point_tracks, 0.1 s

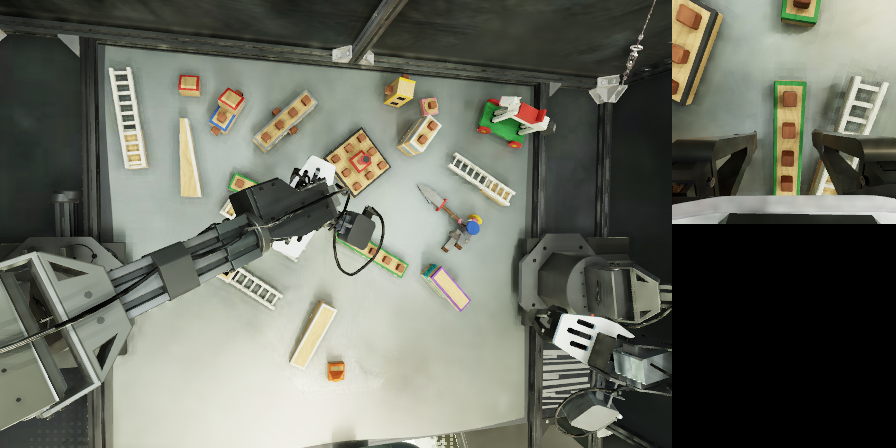R 332 152 617, -25 -2 97, 91 34 25, 34. L -78 -36 673, -22 -4 98, -38 93 -5, 50. Camera 711, 24 3 -97
0: (615.5, 343.0, 0.501)
1: (530.6, 314.3, 0.611)
2: (556.8, 323.8, 0.624)
10: (299.7, 202.1, 0.556)
11: (283.4, 221.8, 0.672)
12: (298.7, 185.0, 0.675)

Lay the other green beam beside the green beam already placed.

0: (615.6, 343.1, 0.501)
1: (530.5, 314.3, 0.611)
2: (557.2, 323.9, 0.624)
10: (297.2, 203.0, 0.564)
11: (280.0, 222.9, 0.678)
12: (295.3, 186.3, 0.683)
